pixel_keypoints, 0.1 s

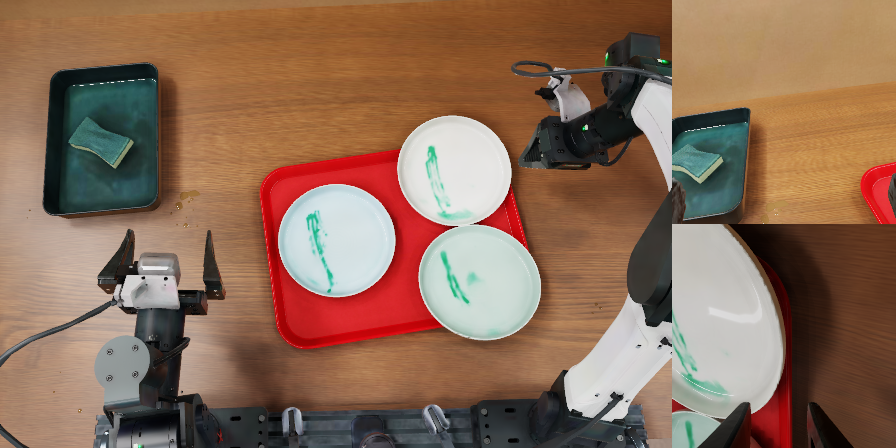R 305 -98 870, -39 22 90, 92 -1 40, 29. L -214 23 731, 0 -92 38, 100 3 7, 97. Camera 888, -1 -30 -95

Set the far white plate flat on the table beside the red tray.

R755365506684407506705408504 L325665500
